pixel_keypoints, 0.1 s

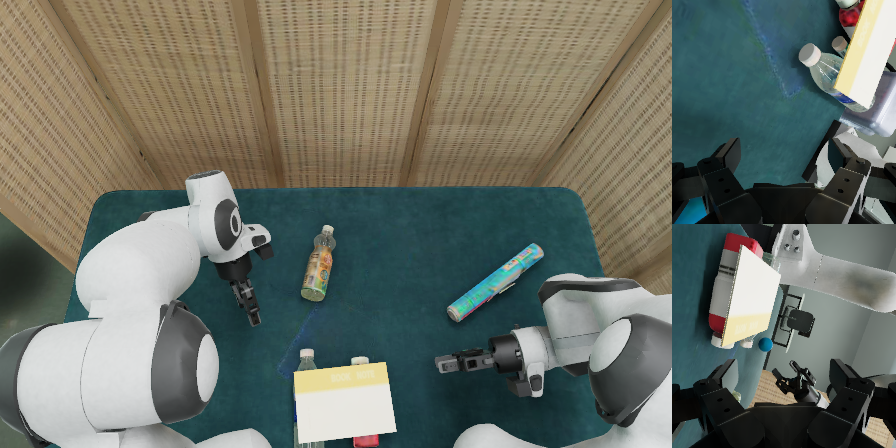R 217 291 975, -98 19 9, -13 -18 -98, 80. L -193 195 1044, 18 88 44, 46 32 -83, 77. Camera 1158, -1 -46 -89

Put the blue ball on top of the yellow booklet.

R662696499602706502606714496 L382571477406653495385615489
